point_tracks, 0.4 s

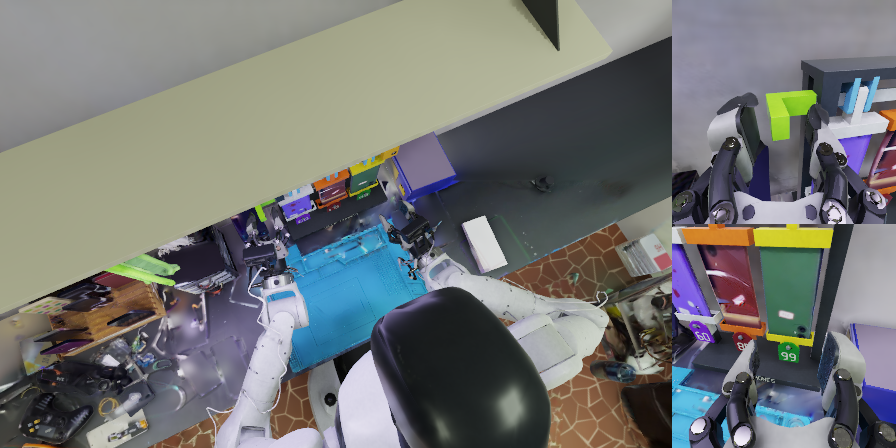R 147 -38 1062, -58 -78 22, 81 -56 15, 60. L -173 -24 945, -22 -98 1, 97 -22 6, 41. Camera 1228, 0 -27 -96
0: (419.0, 245.6, 1.036)
1: (379.0, 218.3, 1.057)
2: (402.8, 201.6, 1.068)
10: (274.2, 263.0, 0.944)
11: (275.7, 211.0, 0.946)
12: (250.5, 216.6, 0.943)

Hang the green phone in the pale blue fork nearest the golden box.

0: (419.1, 245.6, 1.036)
1: (379.0, 218.2, 1.056)
2: (402.8, 201.5, 1.068)
10: (275.9, 287.8, 0.917)
11: (285.5, 234.3, 0.935)
12: (252.7, 239.3, 0.932)
